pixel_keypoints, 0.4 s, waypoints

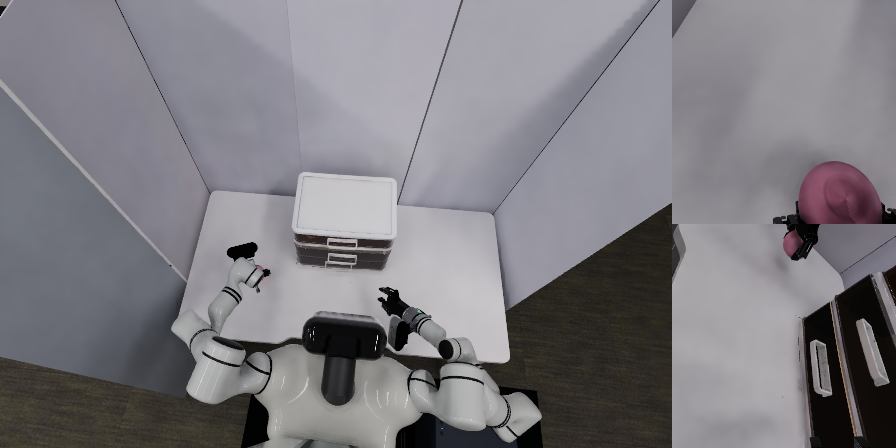R 157 240 1339, -49 -30 82, 6 -95 -31, 32. L -287 189 1451, -13 15 98, 95 -27 16, 55. Camera 1453, 2 -46 -89

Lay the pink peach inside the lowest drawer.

R569632500546615499547598501 L428580477443579476425579484
